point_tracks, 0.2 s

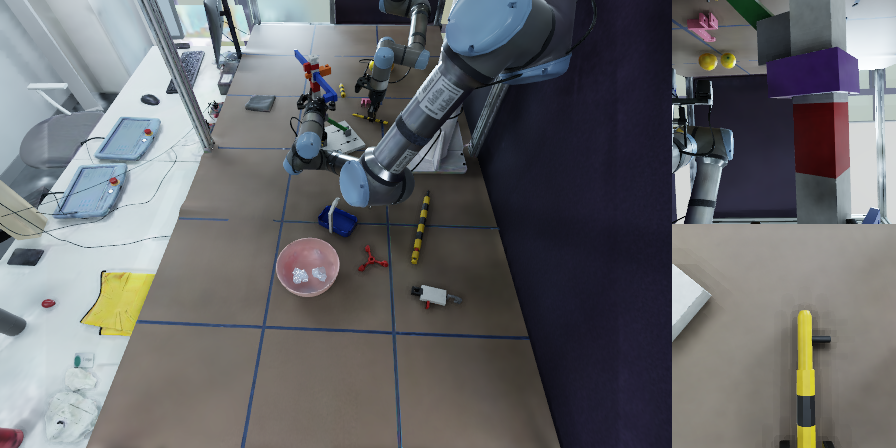R 173 -504 1582, -6 54 84, 39 -76 52, 25. L -63 -495 1247, 9 -81 58, -100 -6 7, 57. Camera 1016, -2 -58 -82
0: (376.6, 96.1, 1.481)
1: (370.8, 120.7, 1.570)
2: (374.0, 115.0, 1.594)
10: (315.2, 111.7, 1.178)
11: (308.9, 91.6, 1.250)
12: (329.3, 92.2, 1.245)

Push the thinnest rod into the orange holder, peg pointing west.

0: (376.6, 96.1, 1.481)
1: (371.7, 119.1, 1.577)
2: (373.1, 116.5, 1.587)
10: (315.2, 111.7, 1.178)
11: (308.9, 91.6, 1.250)
12: (329.4, 92.3, 1.245)
